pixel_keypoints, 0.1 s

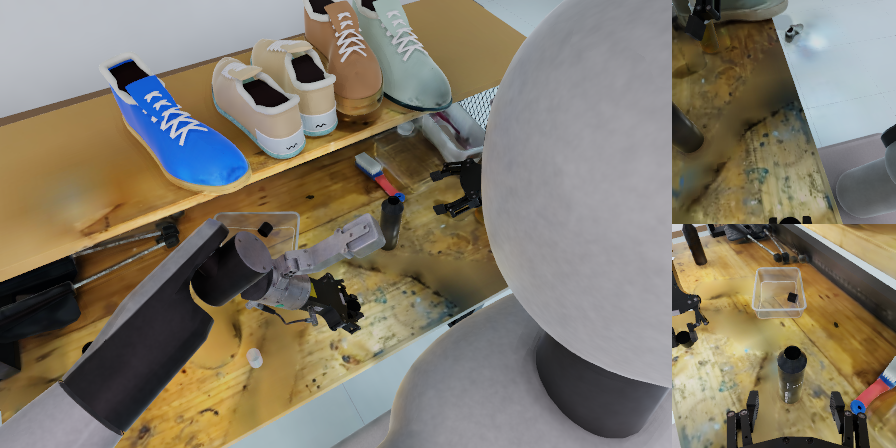R 181 -56 730, -87 24 43, 7 -80 59, 68. L 26 136 692, 60 32 73, 29 77 -57, 24. Camera 724, 0 -59 -81

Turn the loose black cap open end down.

R677421500606483498602422502 L490585507535624513531608494
